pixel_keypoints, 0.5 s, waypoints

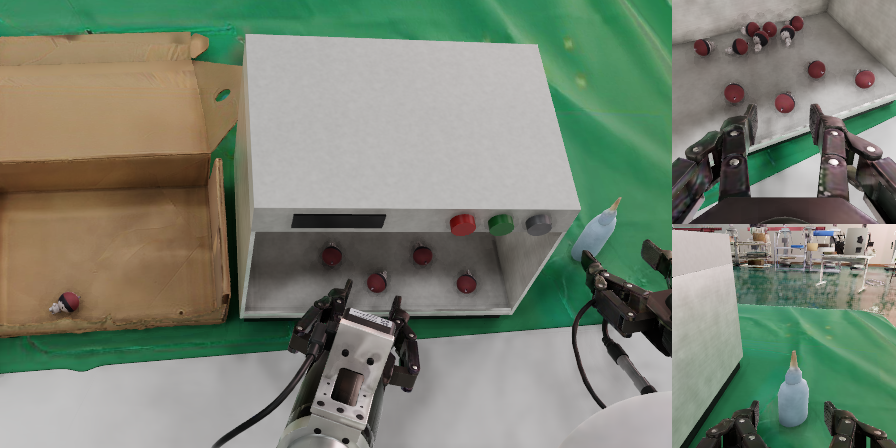R 302 36 1016, -30 -50 81, 95 -15 26, 68. L 34 78 941, 18 -42 89, 95 32 -4, 43. Camera 886, 14 -54 -83

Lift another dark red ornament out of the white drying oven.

R841636513738551512812531513 L521687537570608533508576533
